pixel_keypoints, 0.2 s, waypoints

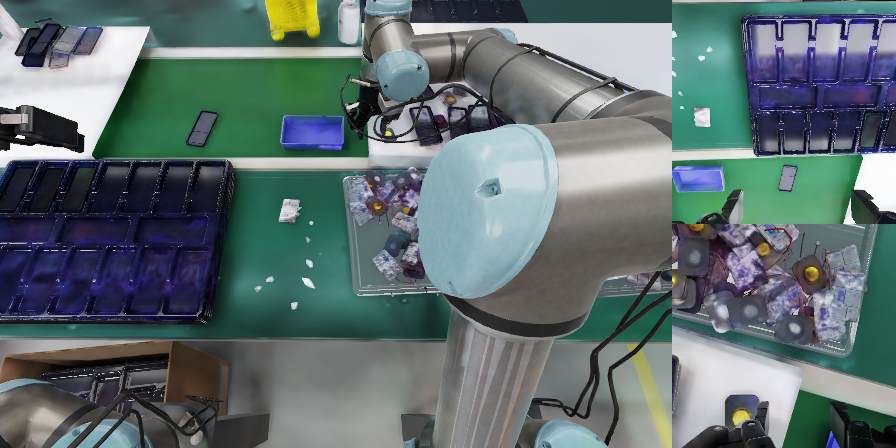R 85 -222 844, -1 47 89, -96 24 -14, 53. L -367 -102 442, -2 1 100, -100 -2 -2, 87. Camera 763, 0 -46 -89

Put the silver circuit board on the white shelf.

R501343468518395470482399476
